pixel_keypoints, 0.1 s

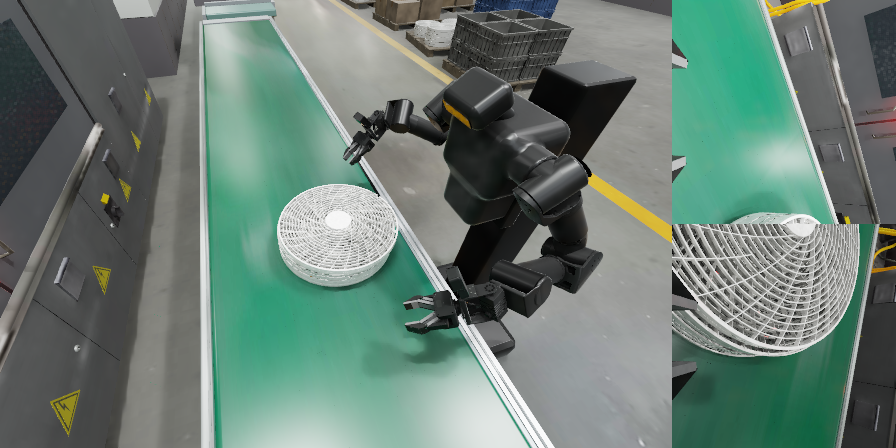R 57 -280 1319, -64 76 13, -59 -59 55, 35. L 195 247 819, -91 27 33, 11 -59 80, 61. Camera 973, 0 -69 -72

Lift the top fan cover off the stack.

R530372497515408501509401496 L618625521572619516572650523
